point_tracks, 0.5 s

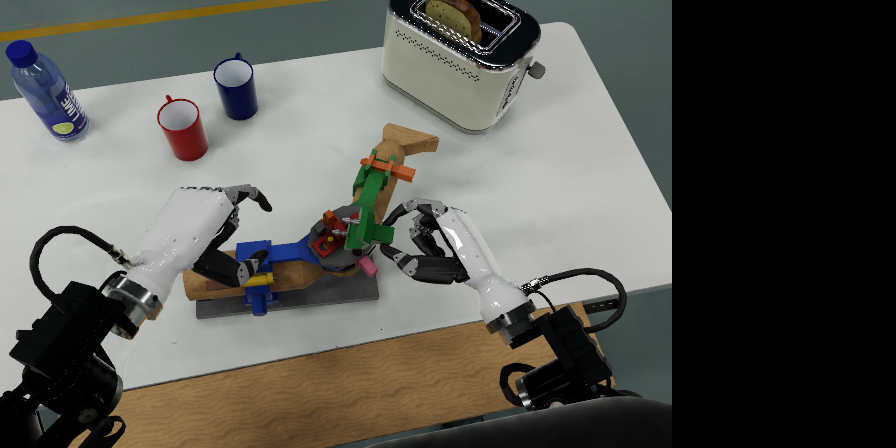R 58 13 674, -98 -17 -13, 15 -98 16, 19, tips -58 126 175, -65 171 193, -64 126 142, -82 132 131, -102 138 120. L -84 10 661, 80 11 59, 7 -99 9, 45, tips 19 118 184, 20 198 193, 28 136 142, 50 141 136, 71 145 129. Camera 867, 0 -46 -89
0: (480.1, 251.5, 0.689)
1: (382.3, 251.2, 0.671)
2: (386.6, 219.2, 0.677)
3: (-0.058, 0.126, 0.175)
4: (-0.065, 0.171, 0.193)
5: (-0.064, 0.126, 0.142)
6: (-0.082, 0.132, 0.131)
7: (-0.102, 0.138, 0.120)
10: (162.8, 220.8, 0.590)
11: (266.1, 205.2, 0.664)
12: (261.4, 260.5, 0.658)
13: (0.019, 0.118, 0.184)
14: (0.020, 0.198, 0.193)
15: (0.028, 0.136, 0.142)
16: (0.050, 0.141, 0.136)
17: (0.071, 0.145, 0.129)

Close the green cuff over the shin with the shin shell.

0: (506.2, 250.9, 0.732)
1: (414.8, 240.0, 0.723)
2: (417.1, 225.0, 0.728)
10: (112.1, 235.0, 0.585)
11: (222.9, 200.0, 0.646)
12: (225.9, 262.7, 0.643)
